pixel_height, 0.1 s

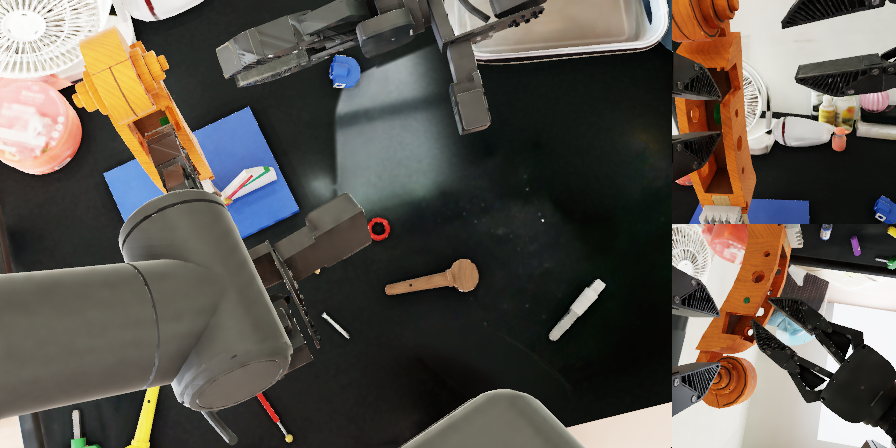R -88 626 256, -94 16 -30, -11 -98 -19, 42. L -155 681 195, -38 51 78, 21 86 -46, 31. Camera 928, 0 98 18, 100 0 0

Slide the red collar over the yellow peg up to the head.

R255086282501505484502 L180170265500501500501
